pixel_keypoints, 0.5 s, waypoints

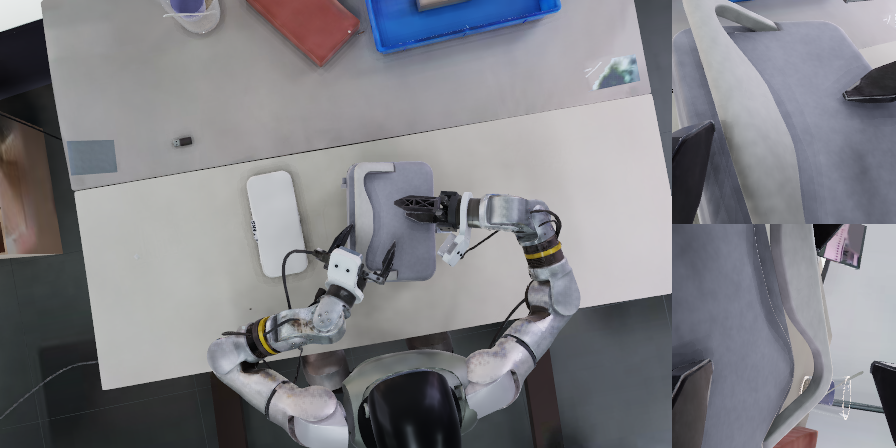R 121 -28 1140, -91 -7 41, -39 -24 -89, 63. L 61 24 1133, 44 -80 40, 89 35 -29, 76. Camera 1327, 0 -4 -100

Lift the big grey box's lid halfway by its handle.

R639482503579487507563466505 L506611487567544481522506481
